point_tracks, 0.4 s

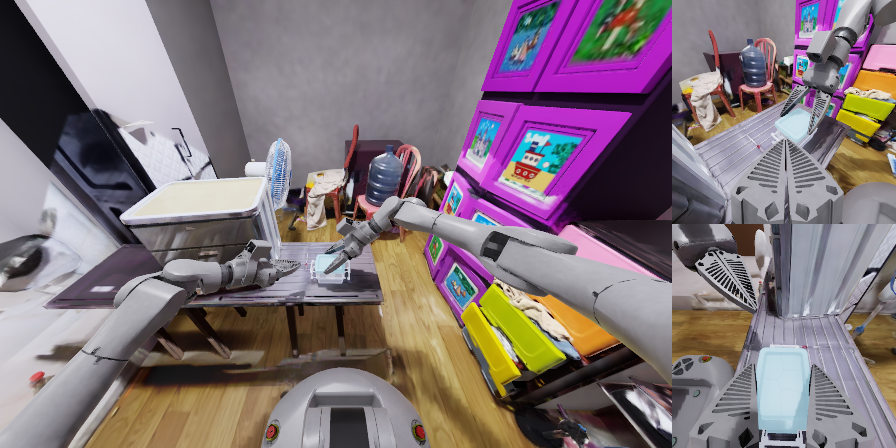R -34 152 760, -69 59 42, 0 -58 81, 92. L -140 149 682, 60 7 80, 71 41 -57, 0. Base. Camera 658, -1 -81 -58
0: (348.8, 245.7, 0.709)
1: (327.0, 272.7, 0.714)
2: (328.0, 252.0, 0.805)
10: (268.2, 269.0, 0.586)
11: (299.1, 266.6, 0.676)
12: (295.9, 263.6, 0.687)
base: (0.000, 0.000, 0.000)

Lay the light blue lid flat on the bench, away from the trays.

0: (349.6, 243.3, 0.701)
1: (327.9, 269.5, 0.713)
2: (328.6, 251.2, 0.792)
10: (268.1, 269.0, 0.586)
11: (299.1, 266.6, 0.676)
12: (295.8, 263.6, 0.687)
